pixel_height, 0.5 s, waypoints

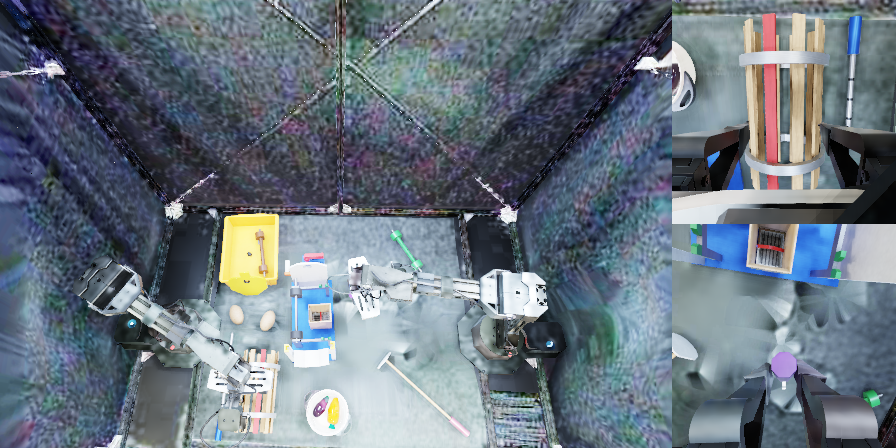R 51 1026 298, -2 99 11, -21 -11 97, 16. L -229 1086 72, 2 99 -16, -100 2 3, 61. Camera 1236, -1 89 45, 100 1 0

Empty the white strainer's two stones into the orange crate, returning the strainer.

R374295173508493471484 L251386150500500500501
